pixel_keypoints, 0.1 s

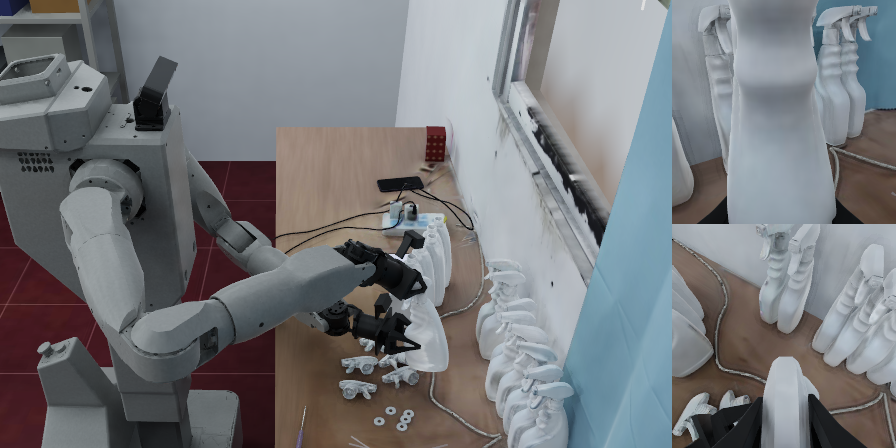R 179 136 1746, 67 29 68, 56 40 -72, 27. L 192 269 1844, 92 20 -34, -39 57 -72, 36. Base. Camera 1404, 0 -83 -56

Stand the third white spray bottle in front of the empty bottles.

R553575491579589491586595503 L536648503582674508585666493
